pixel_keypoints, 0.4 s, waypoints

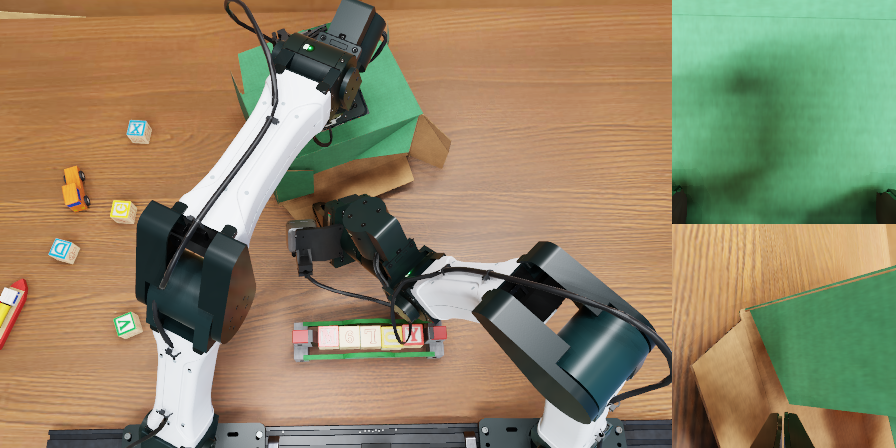R -24 -24 874, -56 -43 70, 2 -86 -51, 0. L -29 -164 821, -13 -7 99, 92 -38 9, 77. Camera 882, -1 -33 -94

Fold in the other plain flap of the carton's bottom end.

R543541490496496494496479493 L488320518512325517449360515
